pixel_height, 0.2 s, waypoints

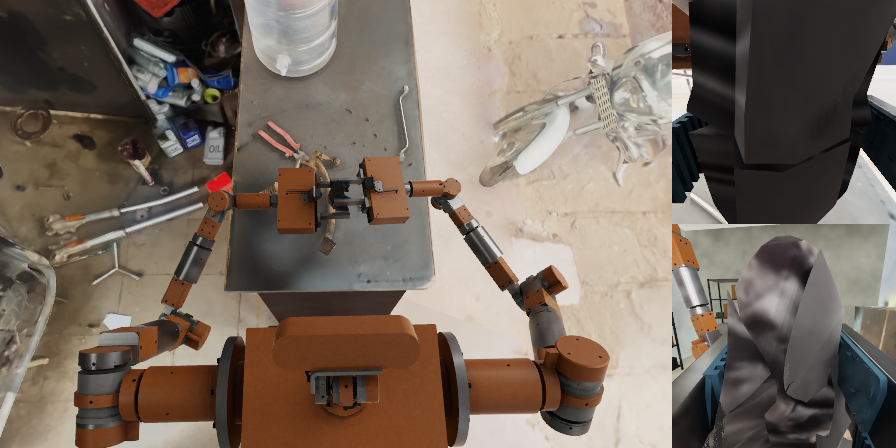R 11 994 445, -98 -17 -12, -12 0 99, 41. L 29 1050 448, 100 1 2, 2 0 -100, 70. Camera 1246, 1 94 35, 100 -1 0

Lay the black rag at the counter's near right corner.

R337192252499501500484 L344200196500500500499
